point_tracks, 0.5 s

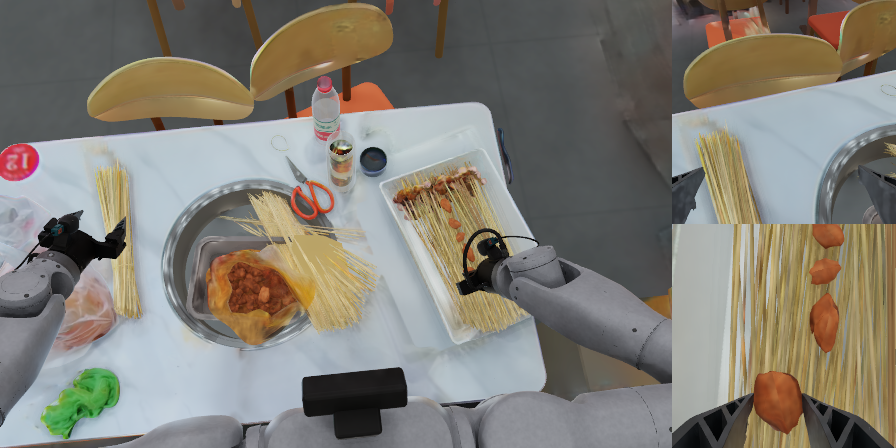R 277 101 1220, -20 4 98, 91 -36 20, 25. L -440 -7 1133, 13 -55 82, 99 15 -5, 82. Camera 1285, -1 -35 -94
0: (500.4, 276.6, 1.103)
1: (463.1, 278.0, 1.216)
2: (482.3, 269.8, 1.225)
10: (71.2, 258.2, 1.035)
11: (128.8, 224.2, 1.131)
12: (76.2, 215.9, 1.136)

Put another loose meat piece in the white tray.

0: (506.4, 275.9, 1.130)
1: (470.5, 277.0, 1.244)
2: (487.8, 270.1, 1.252)
10: (71.2, 258.2, 1.035)
11: (128.9, 224.2, 1.131)
12: (76.2, 215.9, 1.136)
